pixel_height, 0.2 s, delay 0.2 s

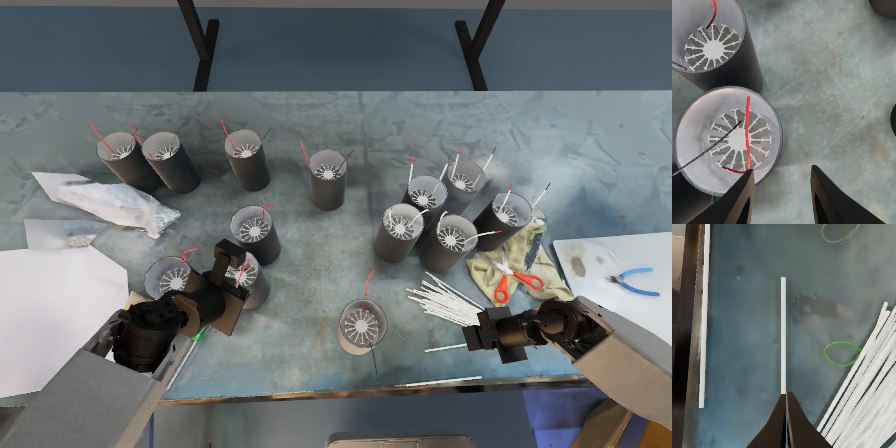R 313 739 85, -39 92 -6, -15 0 99, 1. L -161 599 161, 28 82 50, 88 -1 -48, 35. Camera 795, 2 90 44, 100 -3 0

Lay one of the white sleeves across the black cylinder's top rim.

R470342049500500500521 L240288197500500500501
